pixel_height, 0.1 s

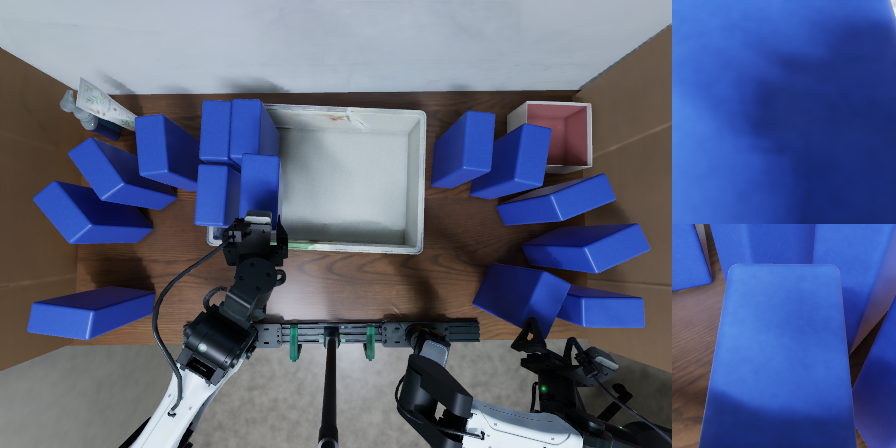R 470 602 -203, 37 53 76, 89 2 -45, 93. L -152 546 39, -7 54 84, 98 17 -3, 68. Camera 867, 0 100 6, 100 0 0

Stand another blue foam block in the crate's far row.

R551332265500500500500 L263220292502499501488
